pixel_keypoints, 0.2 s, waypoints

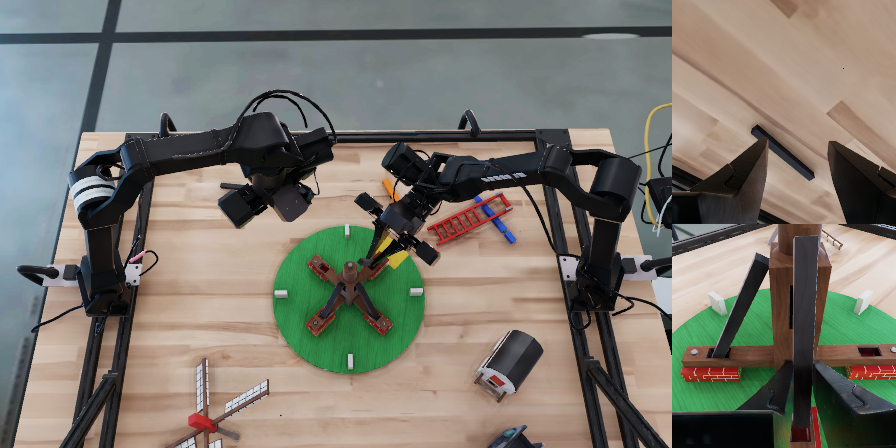R 70 66 995, -63 77 12, -72 -63 29, 9. L -132 -52 1013, -13 27 95, -75 60 -27, 31. Camera 1022, -1 -41 -91

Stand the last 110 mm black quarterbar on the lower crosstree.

R577479500540557502533547499 L426405534415459525432427531
